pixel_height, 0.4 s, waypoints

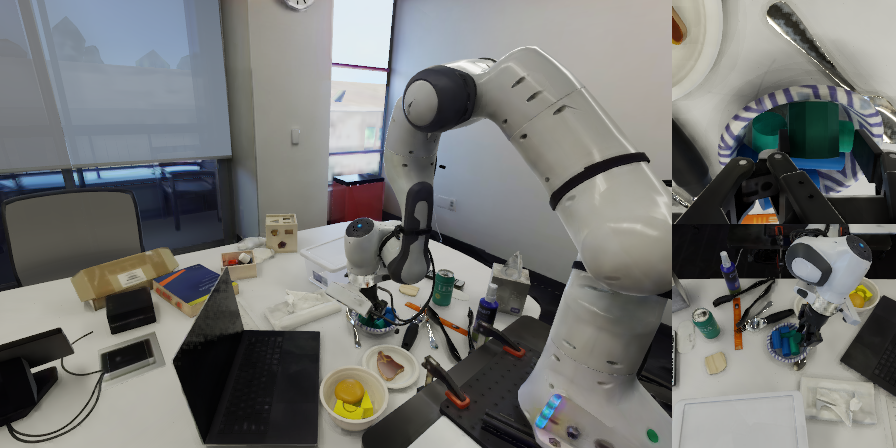R 114 613 834, 13 95 28, -77 -8 64, 52. Camera 673, 1 36 93, 100 -3 0

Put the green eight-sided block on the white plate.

R367317049500501500460
